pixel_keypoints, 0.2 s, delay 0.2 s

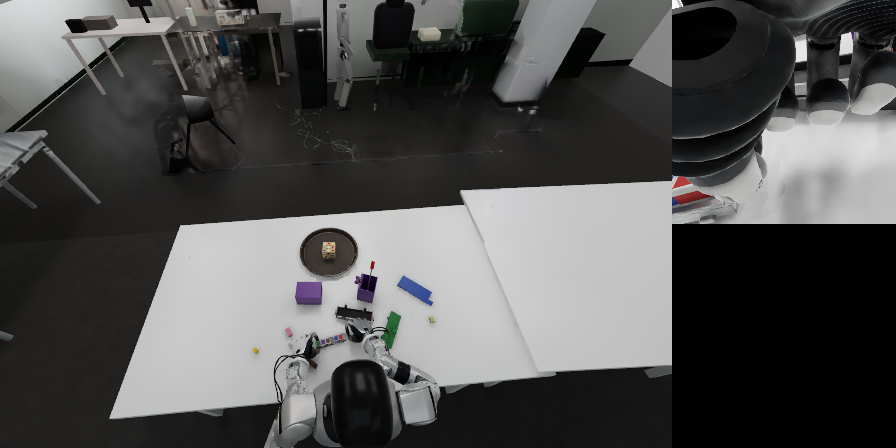R 43 413 1018, -45 65 62, 25 75 -61, 0, tips -4 -91 126, -6 -105 125, 4 -79 86, 19 -84 84, 33 -87 74. L -65 440 995, 56 36 74, -29 -75 59, 18, tips -10 82 132, -13 113 133, -1 79 85, 14 83 83, 28 83 77. Camera 1062, -2 -64 -77

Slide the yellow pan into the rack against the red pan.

R531641488513653499516672481t497509505i499487506m500500500r500500500 L460678500482675495483683506t500500500i500499500
